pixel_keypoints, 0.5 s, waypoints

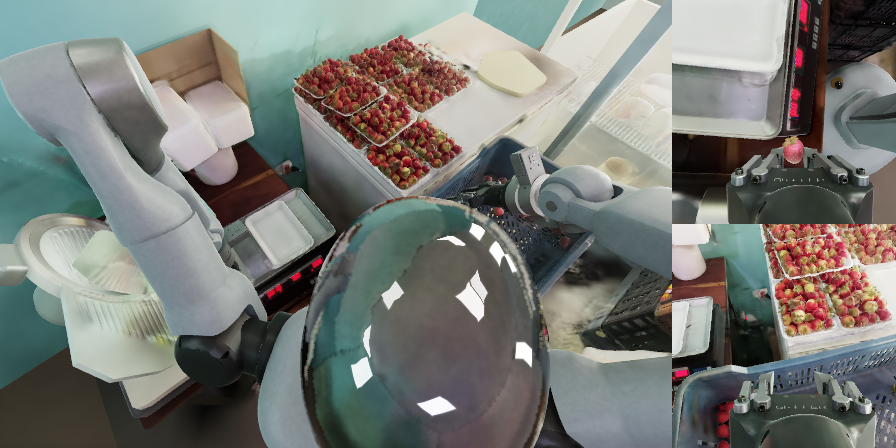R 300 -71 801, -30 -8 95, 89 -39 25, 50. L -250 179 899, 11 53 84, 66 59 -46, 24. Camera 1045, 0 -50 -87

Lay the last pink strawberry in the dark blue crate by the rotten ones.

R584473514537487487556458503 L418479529444522511436516511
